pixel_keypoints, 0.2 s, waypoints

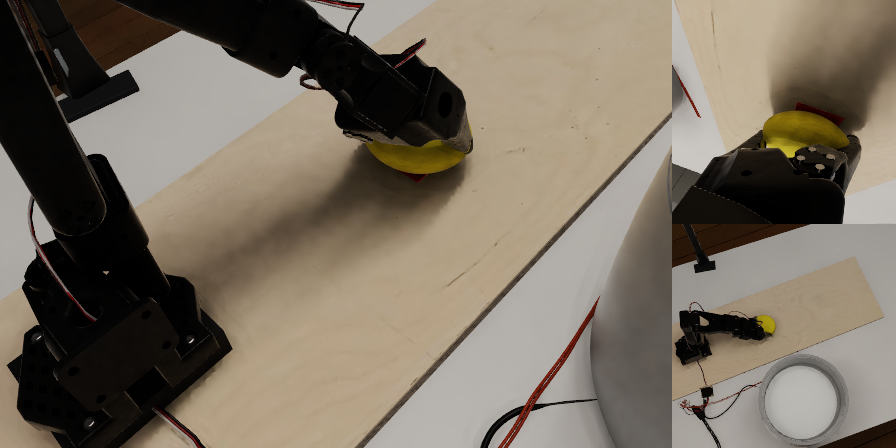R 73 -58 415, 61 23 76, -74 -19 65, 67. Camera 311, -11 -64 -76

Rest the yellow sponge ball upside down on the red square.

R504257502682384478542360522
